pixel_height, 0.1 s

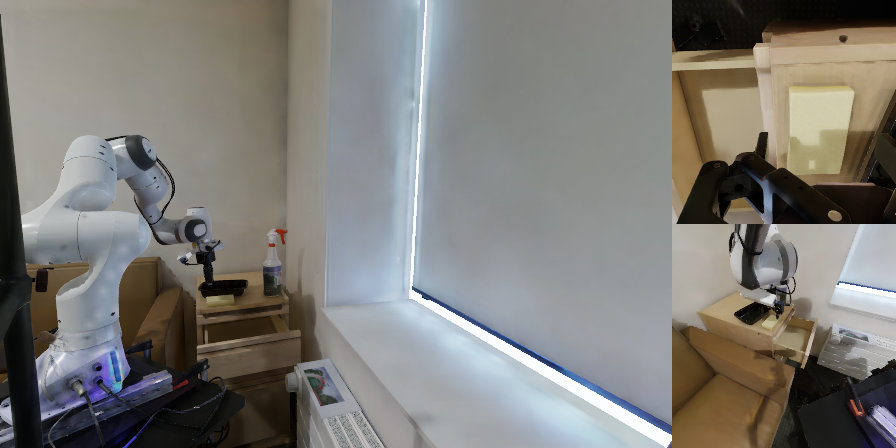R -524 457 1384, 12 99 8, -33 -4 94, 89. Camera 531, 0 12 99, 100 -2 0

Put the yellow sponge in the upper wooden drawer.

R212289065496499498499
